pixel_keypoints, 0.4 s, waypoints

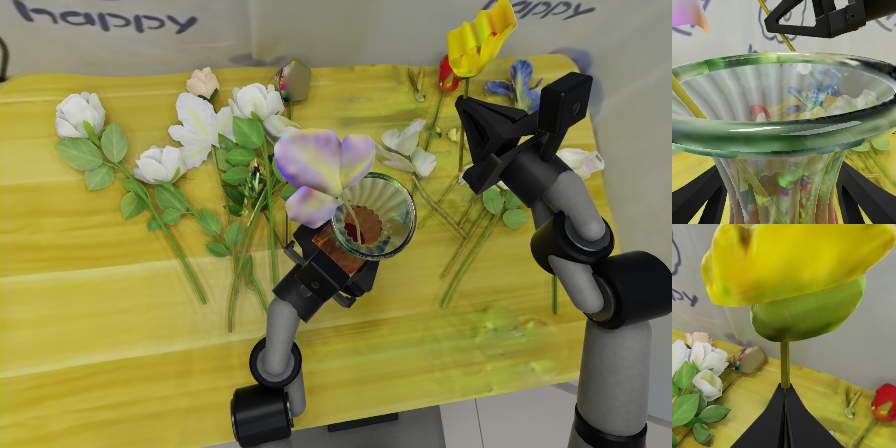R 149 -137 476, -56 -75 34, 82 -49 29, 0. L 34 2 515, 67 -71 21, 73 68 0, 64. Camera 658, 13 -16 -98

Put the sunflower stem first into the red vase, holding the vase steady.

R703497336596381227606361225 L462609500549535500505471500
